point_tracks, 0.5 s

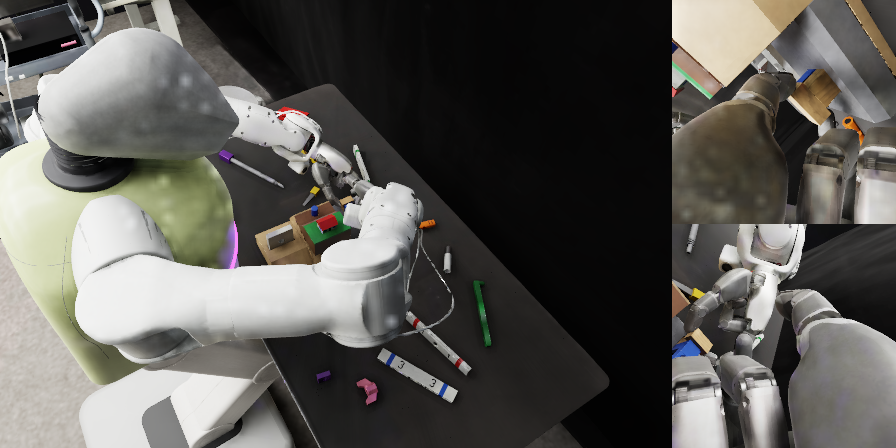R 32 -84 1097, -70 -40 59, -38 -49 -78, 36, tips -43 -70 201, -40 -113 200, -20 -74 103, 1 -77 96, 20 -84 87. L 25 -58 1254, 19 98 9, 93 -21 31, 33, tips -46 72 200, -45 115 200, -20 74 102, 0 76 96, 18 82 86. Camera 1023, 0 -60 -80
0: (390.6, 207.2, 1.026)
1: (354.5, 193.5, 1.119)
2: (345.6, 180.0, 1.075)
3: (-0.043, -0.070, 0.201)
4: (-0.040, -0.113, 0.200)
5: (-0.020, -0.074, 0.103)
6: (0.001, -0.077, 0.096)
7: (0.020, -0.084, 0.087)
10: (337.0, 155.5, 1.243)
11: (355.0, 199.5, 1.262)
12: (336.2, 203.4, 1.246)
13: (-0.046, 0.072, 0.200)
14: (-0.045, 0.115, 0.200)
15: (-0.020, 0.074, 0.102)
16: (0.000, 0.076, 0.096)
17: (0.018, 0.082, 0.086)

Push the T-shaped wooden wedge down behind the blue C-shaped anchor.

0: (390.6, 207.1, 1.025)
1: (354.7, 193.8, 1.120)
2: (345.3, 179.6, 1.074)
3: (-0.043, -0.071, 0.201)
4: (-0.040, -0.113, 0.199)
10: (336.9, 156.8, 1.246)
11: (349.1, 201.9, 1.260)
12: (342.0, 203.4, 1.254)
14: (-0.044, 0.115, 0.200)
